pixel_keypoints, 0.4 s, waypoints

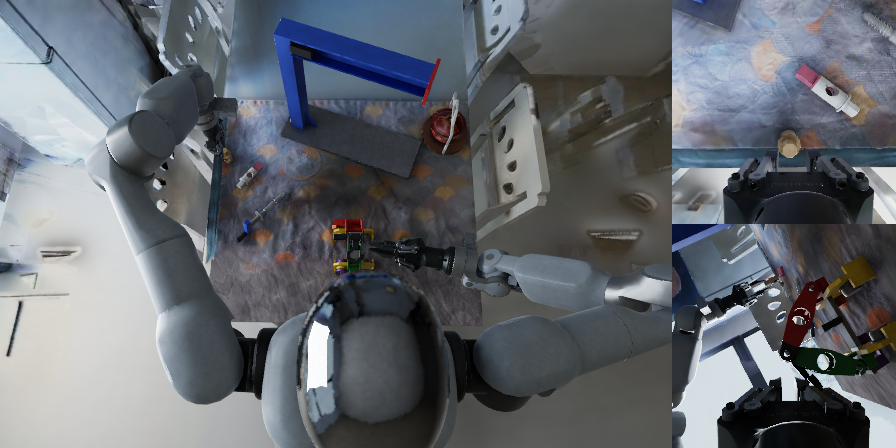R 93 56 1091, -96 -17 20, 2 73 68, 15. L -327 -210 1288, 0 32 95, 0 95 -32, 31. Camera 1217, -1 -31 -95

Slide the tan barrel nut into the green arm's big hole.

R587547500538528502537539498 L378359502389396506390386498
